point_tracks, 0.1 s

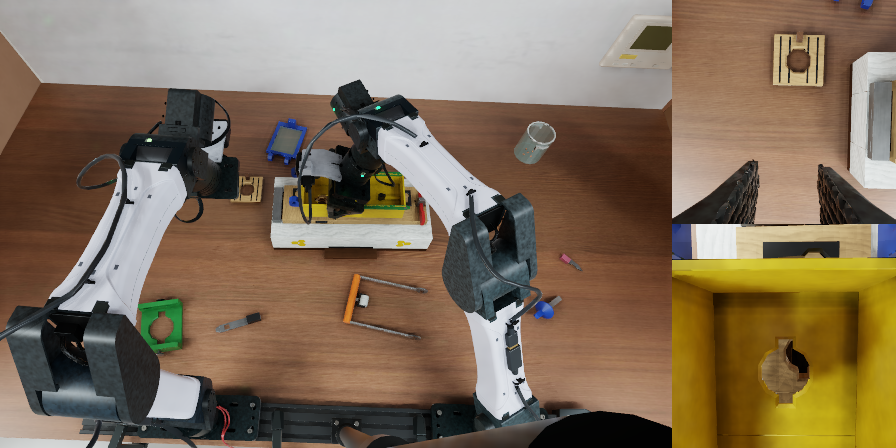R -3 -53 822, -38 42 83, 2 -89 46, 73. L -205 -72 756, -2 3 100, 100 2 2, 28. Camera 836, 2 -45 -89
0: (361.3, 162.2, 0.723)
1: (334.0, 217.5, 0.801)
2: (335.0, 175.5, 0.843)
10: (198.3, 172.6, 0.637)
11: (232.7, 183.1, 0.757)
12: (205.4, 182.6, 0.756)

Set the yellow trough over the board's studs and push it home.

0: (360.6, 162.9, 0.724)
1: (333.7, 216.0, 0.804)
2: (334.6, 179.0, 0.842)
10: (198.3, 172.5, 0.637)
11: (232.6, 183.1, 0.757)
12: (205.4, 182.6, 0.756)
